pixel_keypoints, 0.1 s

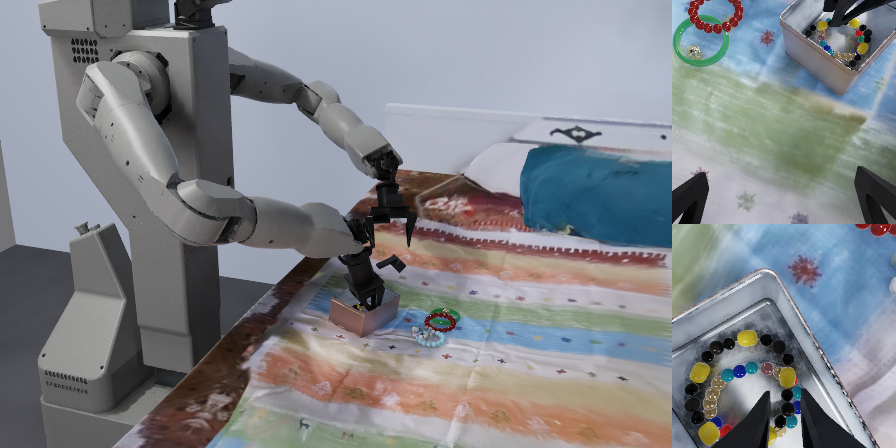R 89 203 1886, 28 85 44, 34 34 -88, 19. L 143 49 2034, 4 96 -27, -100 2 -8, 88. Camera 880, 0 -94 -34

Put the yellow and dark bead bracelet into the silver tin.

R525553495535609497542620494 L552463500533529500576527500
